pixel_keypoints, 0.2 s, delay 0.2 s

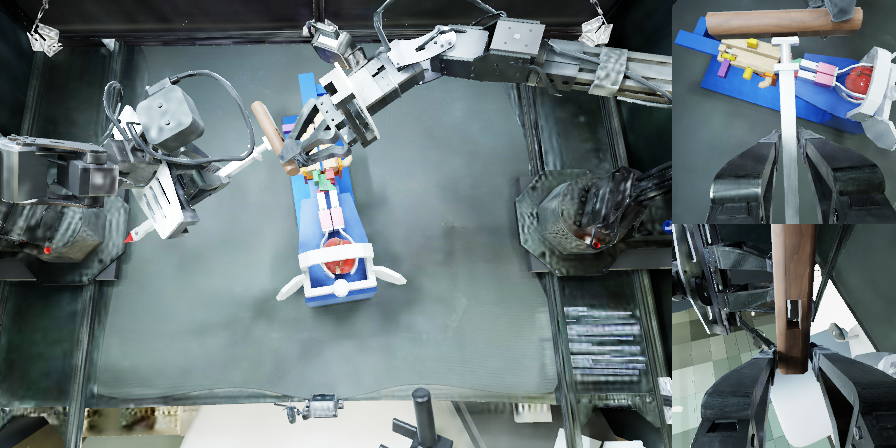R -55 -80 527, -83 53 17, 28 14 95, 23. L -149 -62 549, 59 -9 80, 48 84 -26, 11. Camera 812, 1 -25 -97

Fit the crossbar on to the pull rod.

R538319500453400522459407479 L295416473393426475386407470
